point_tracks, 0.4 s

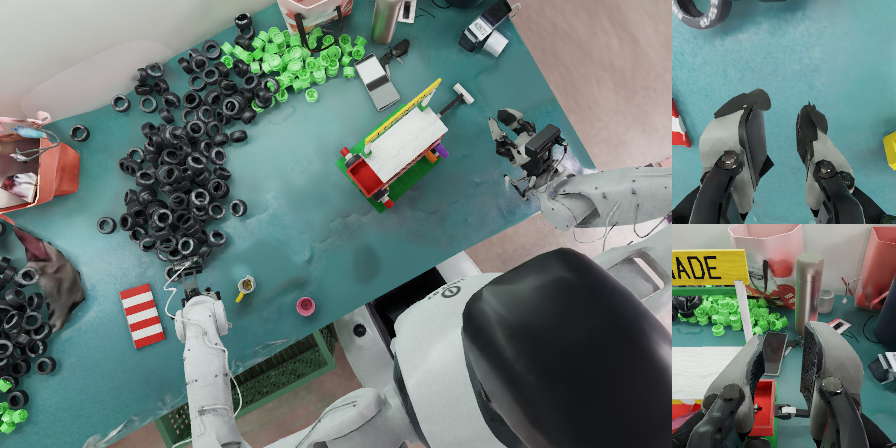R 349 -231 941, -64 -77 3, 77 -64 4, 24. L -366 188 1184, -30 -12 95, 94 -20 27, 17. Camera 1265, 0 -4 -100
0: (533.2, 159.5, 0.938)
1: (489.4, 123.5, 0.940)
2: (504.8, 110.7, 0.942)
10: (202.0, 306.1, 1.070)
11: (208.6, 291.5, 1.189)
12: (194.8, 294.7, 1.179)

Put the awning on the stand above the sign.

0: (533.1, 159.6, 0.938)
1: (489.3, 123.6, 0.940)
2: (504.8, 110.7, 0.942)
10: (189.7, 314.6, 1.068)
11: (194.2, 304.5, 1.186)
12: (180.8, 308.3, 1.174)
